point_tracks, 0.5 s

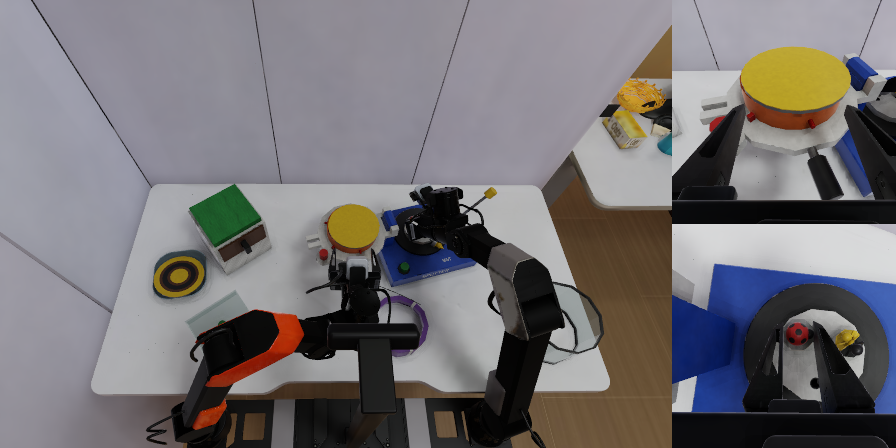R 205 -12 1019, -28 -18 94, 92 -32 22, 24. L 40 65 869, 0 -76 65, 100 1 1, 80. Camera 943, 2 -53 -85
0: (437.2, 228.0, 0.906)
1: (406.0, 222.2, 1.014)
2: (420.4, 217.0, 1.024)
10: (355.3, 300.1, 0.791)
11: (375.7, 253.1, 0.869)
12: (331.5, 252.7, 0.868)

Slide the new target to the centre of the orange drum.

0: (436.5, 231.3, 0.913)
1: (409.4, 223.6, 1.024)
2: (416.0, 221.3, 1.029)
10: (355.3, 300.1, 0.791)
11: (375.8, 253.1, 0.869)
12: (331.5, 252.7, 0.868)
